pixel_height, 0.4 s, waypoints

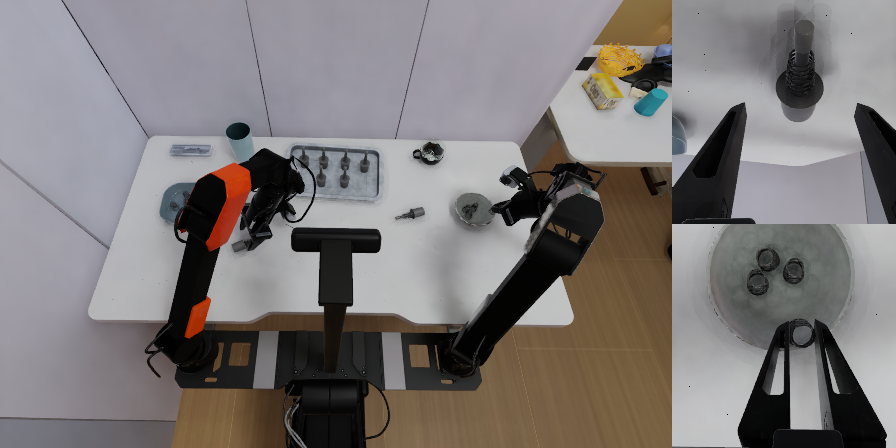R 440 794 505, -33 81 47, 81 -2 59, 15. L -219 832 428, -44 88 -17, 43 4 -90, 63. Camera 873, 2 87 49, 100 -2 0

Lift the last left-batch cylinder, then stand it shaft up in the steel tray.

R486207049500490500485 L241244019495499502475
